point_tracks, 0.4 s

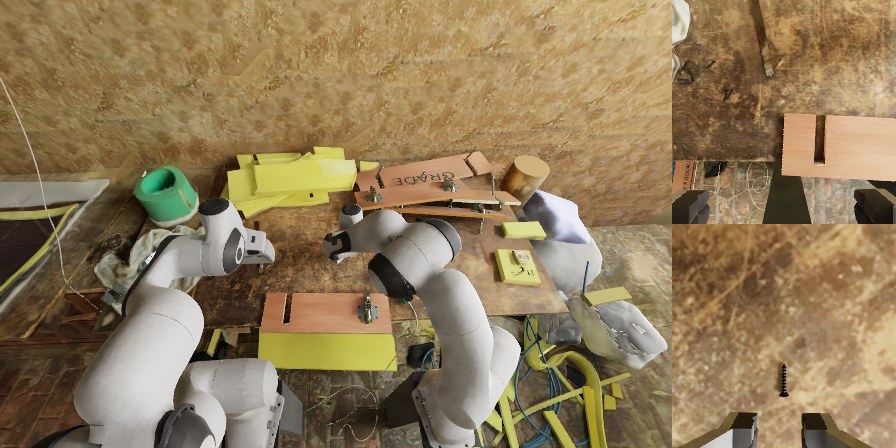R 59 122 1224, 2 62 79, 66 -59 45, 24. L -285 129 872, 0 61 80, 100 -3 3, 78. Camera 1091, -1 -62 -79
0: (350.2, 235.8, 1.129)
1: (346.3, 255.0, 1.214)
2: (352.7, 248.7, 1.234)
10: (233.9, 244.2, 0.777)
11: (260.7, 264.7, 0.874)
12: (229.0, 265.8, 0.871)

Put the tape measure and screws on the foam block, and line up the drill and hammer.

0: (350.2, 236.5, 1.138)
1: (346.3, 255.6, 1.222)
2: (352.6, 249.2, 1.242)
